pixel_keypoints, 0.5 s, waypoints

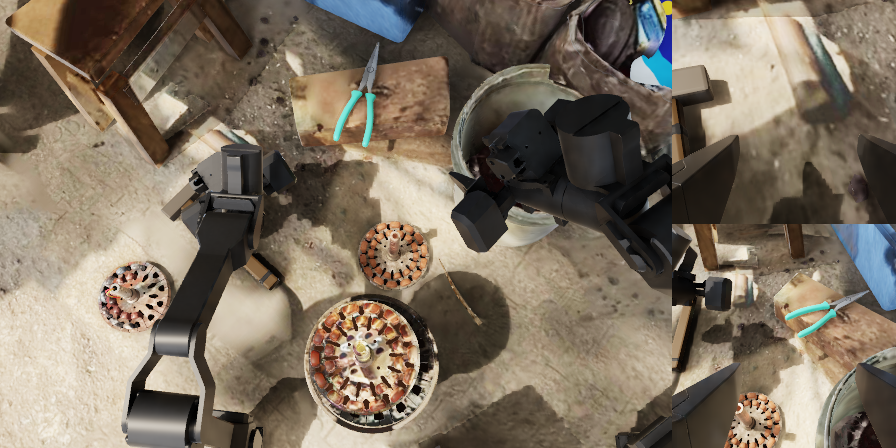R 163 -75 664, -53 -32 79, 70 -70 18, 57. L -170 -67 968, -22 -34 92, 84 -55 -1, 59. Camera 980, -8 -30 -95

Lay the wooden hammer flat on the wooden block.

R723447500615441499660371501 L381530501388478505356533498
